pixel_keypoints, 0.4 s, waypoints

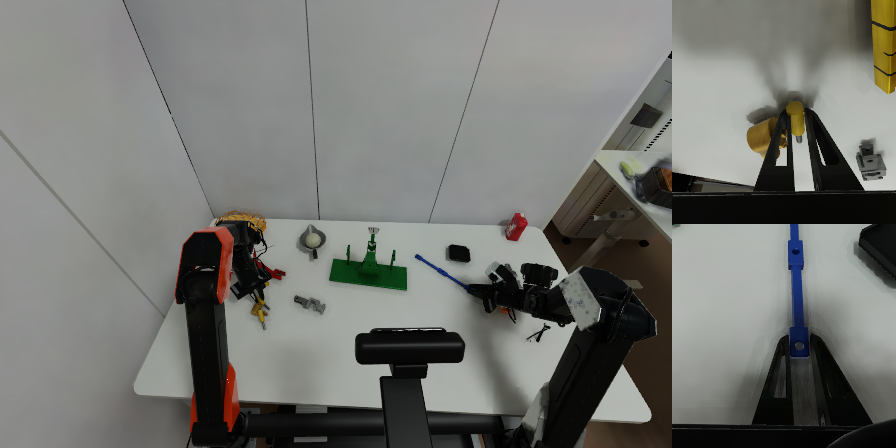R 403 195 879, -61 -5 79, 70 -50 51, 14. L -220 218 853, 17 81 56, 75 -48 47, 12. Camera 773, -1 -70 -71

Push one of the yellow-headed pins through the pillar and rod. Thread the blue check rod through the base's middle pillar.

R691604471644591478646584468 L411559468430601471423606481
